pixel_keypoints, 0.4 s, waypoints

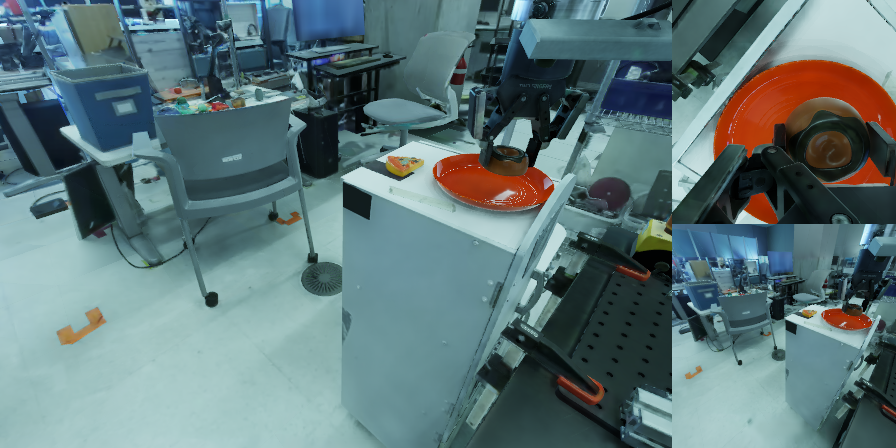R 244 -91 470, 0 82 58, -100 -1 2, 60. Camera 264, -1 -82 -57

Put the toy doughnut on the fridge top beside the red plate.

R624242776621352739599353738
